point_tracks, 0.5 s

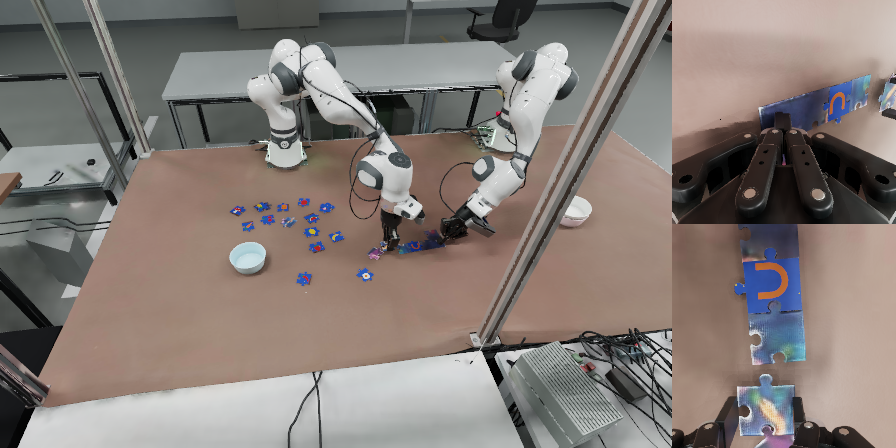R 184 70 1336, 0 74 67, 17 66 -73, 44. L 377 59 1363, -56 66 50, -82 -34 -47, 0. Camera 987, 0 -73 -68
0: (391.3, 218.3, 1.256)
1: (385.7, 237.5, 1.360)
2: (390.5, 250.2, 1.312)
10: (464.6, 218.2, 1.303)
11: (438.4, 239.5, 1.358)
12: (442.2, 241.2, 1.368)

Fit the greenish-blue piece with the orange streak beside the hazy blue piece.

0: (396.6, 221.4, 1.249)
1: (391.7, 244.0, 1.340)
2: (393.9, 248.8, 1.323)
10: (463.9, 219.4, 1.306)
11: (437.7, 240.5, 1.362)
12: (441.5, 242.2, 1.371)
